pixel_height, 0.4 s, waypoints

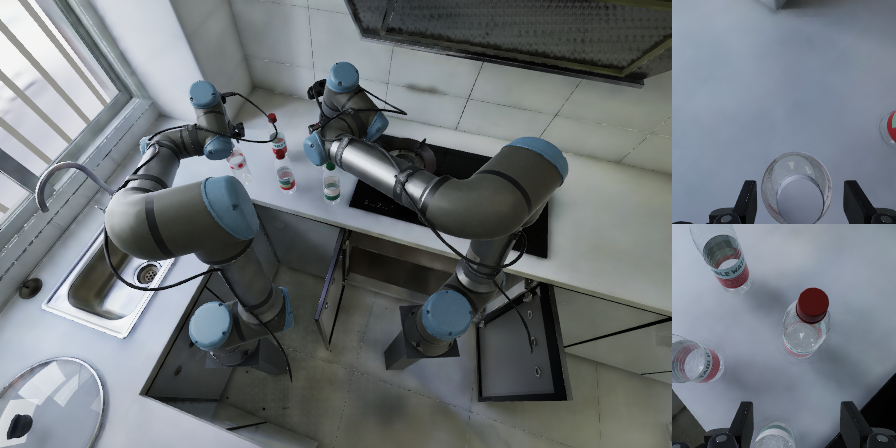R -49 799 784, -18 93 32, 88 0 48, 60. L -397 851 807, -13 93 36, 95 0 33, 60. Camera 1075, -2 87 49, 100 2 0

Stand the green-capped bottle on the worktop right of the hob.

R338165272501495500501 L229143220499500500499
